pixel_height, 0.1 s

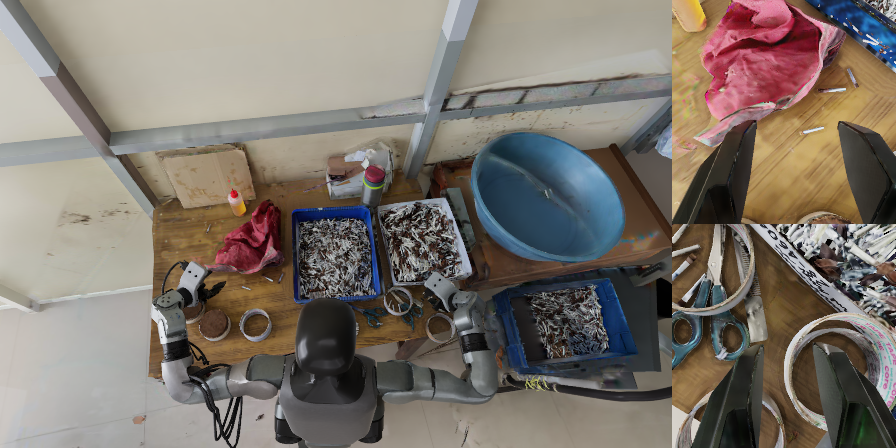R 305 1090 362, -30 86 41, 69 -10 72, 26. L -305 1023 387, 48 57 66, 81 -1 -58, 47. Camera 1166, 2 88 48, 100 -2 0

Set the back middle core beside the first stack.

R435297078499501499501 L216279143500500500501
